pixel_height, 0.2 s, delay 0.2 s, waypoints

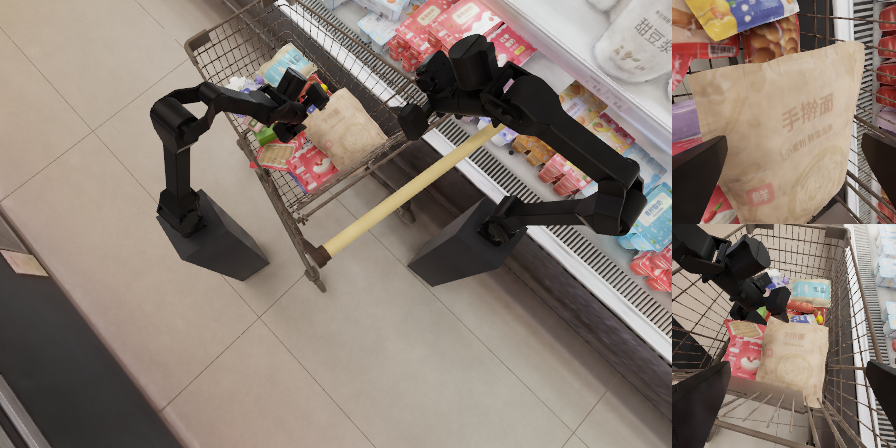R 152 668 436, -59 65 48, 63 0 77, 85. L -60 977 563, 47 81 35, 69 -58 42, 80. Camera 1149, 1 97 24, 100 -1 0

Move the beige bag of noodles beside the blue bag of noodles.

R408095481 L315120175498496494499
